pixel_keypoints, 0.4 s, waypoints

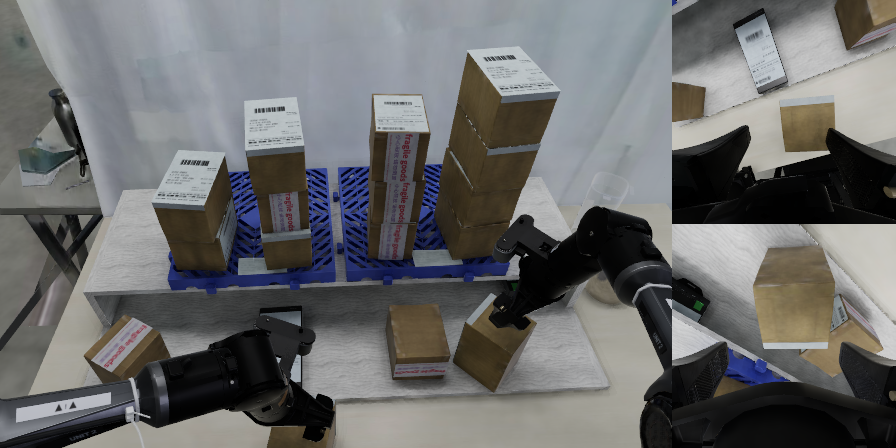R 284 117 759, -18 48 86, -73 52 -44, 99. L -79 255 670, 2 51 86, 95 26 -18, 98. Camera 828, 0 -71 -71

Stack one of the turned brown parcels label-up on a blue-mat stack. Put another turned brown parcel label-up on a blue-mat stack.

R715580532693600526655670513 L452765499506805502421778495
